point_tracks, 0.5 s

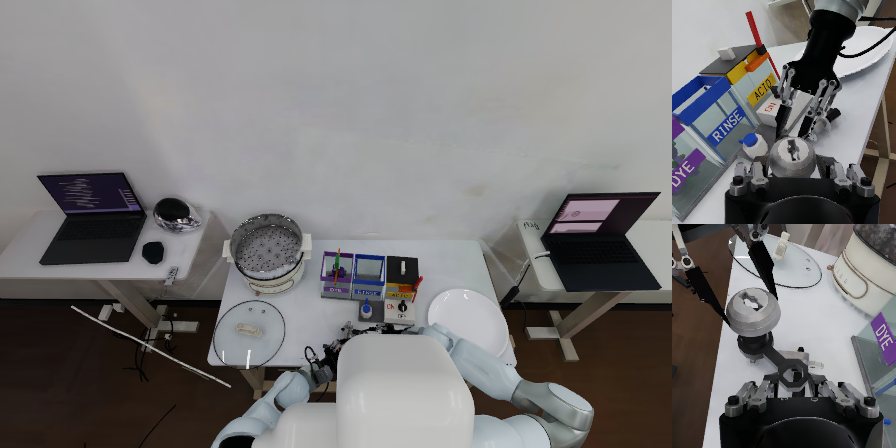R 111 413 1267, -72 17 67, 10 -94 34, 34. L 56 430 1196, 60 -14 78, 47 86 -21, 55. Camera 1339, -1 -64 -77
0: (392.9, 337.0, 1.186)
1: (365.4, 343.0, 1.257)
2: (366.4, 327.8, 1.276)
10: (330.8, 362.7, 1.101)
11: (357.2, 357.1, 1.188)
12: (346.8, 337.0, 1.203)

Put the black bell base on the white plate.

0: (396.8, 336.4, 1.193)
1: (369.6, 337.5, 1.271)
2: (370.1, 331.9, 1.278)
10: (327.6, 361.0, 1.094)
11: (351.6, 350.4, 1.185)
12: (346.8, 341.1, 1.193)
